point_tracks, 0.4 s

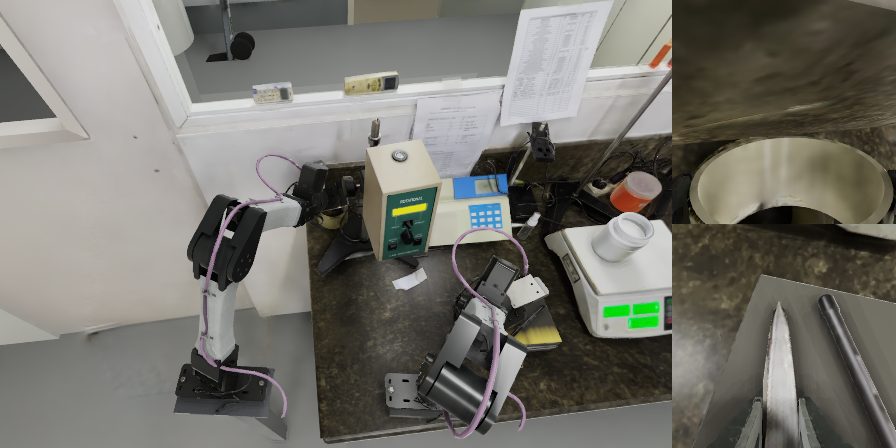R 427 193 893, 72 17 67, 34 76 -55, 16. L -18 -85 1070, 32 -21 92, 91 -19 -36, 85. Camera 927, -1 -57 -82
0: (492.8, 303.5, 0.812)
1: (510.3, 298.1, 0.903)
2: (519.4, 311.4, 0.883)
10: (314.0, 201.1, 0.960)
11: (346.7, 190.4, 1.051)
12: (313.6, 198.4, 1.089)

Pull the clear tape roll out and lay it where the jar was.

0: (492.8, 303.8, 0.812)
1: (508.1, 295.4, 0.907)
2: (521.4, 314.8, 0.879)
10: (307.7, 193.7, 0.911)
11: (342.0, 187.0, 1.004)
12: (311.1, 190.0, 1.038)
